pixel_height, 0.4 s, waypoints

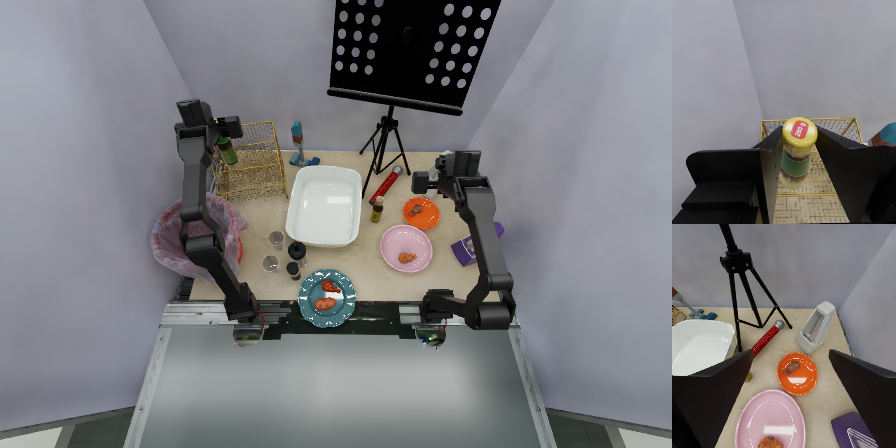R 314 658 526, -1 63 78, 100 0 1, 86. L -397 608 703, -18 44 88, 98 1 20, 28. Camera 950, 0 88 48, 100 0 0

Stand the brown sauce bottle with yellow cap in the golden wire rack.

R436177292500500500501 L223139274500500500472
